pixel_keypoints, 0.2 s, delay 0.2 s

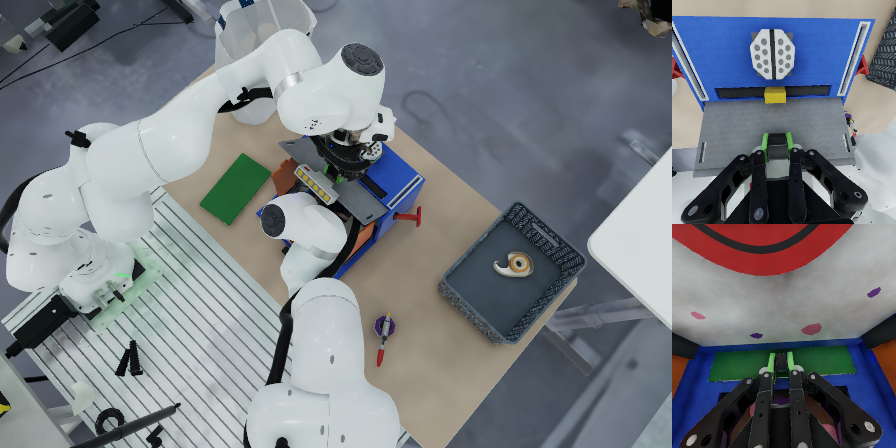R 17 -69 1217, 41 -16 90, -72 -67 21, 15. L -2 -115 1001, -13 40 91, 71 67 -20, 27. Camera 1183, 0 -29 -96

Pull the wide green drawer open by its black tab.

R473490490497484492491477489 L507378500503428503496419497
